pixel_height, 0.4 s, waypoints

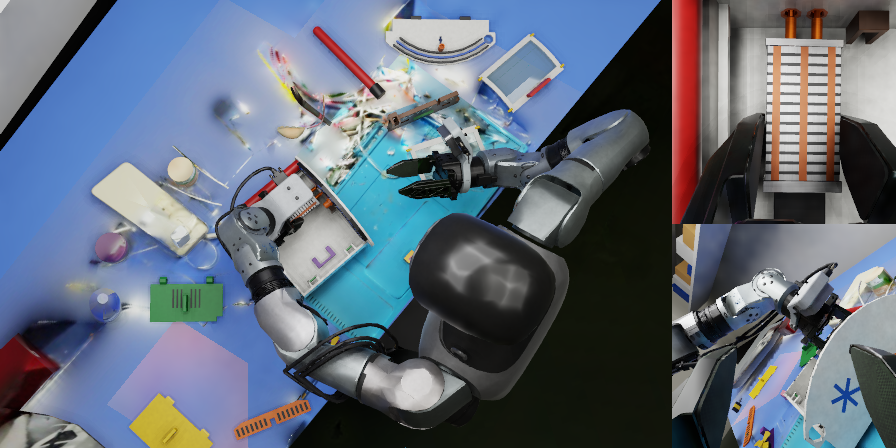R 98 1055 258, -98 -14 -16, -21 74 64, 61. L -75 1173 234, 39 86 33, 63 1 -78, 38. Camera 1206, 0 98 18, 100 0 0

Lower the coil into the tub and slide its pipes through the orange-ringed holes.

R399181151500500500499 L296208033500500499462
